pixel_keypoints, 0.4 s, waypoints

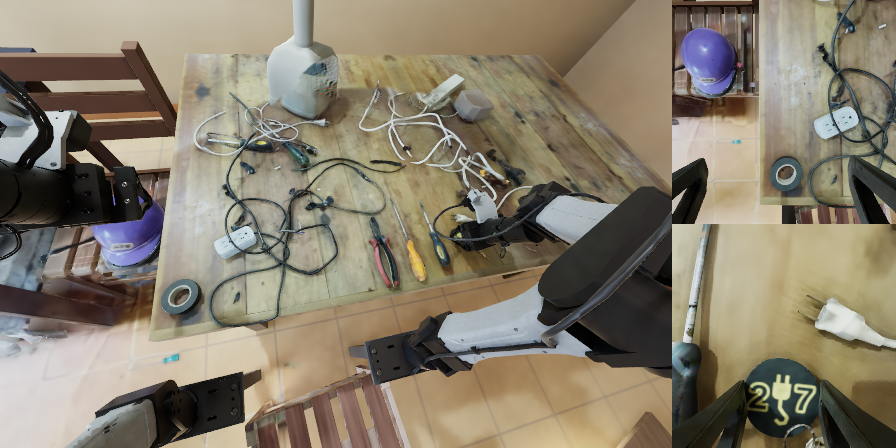R 335 28 642, -21 11 97, 94 -25 23, 51. L -326 -28 341, -20 1 98, 97 -13 20, 98. Camera 566, 11 -46 -88

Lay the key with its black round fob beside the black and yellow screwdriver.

R662514517610525510635513517 L176455503319463503220479501
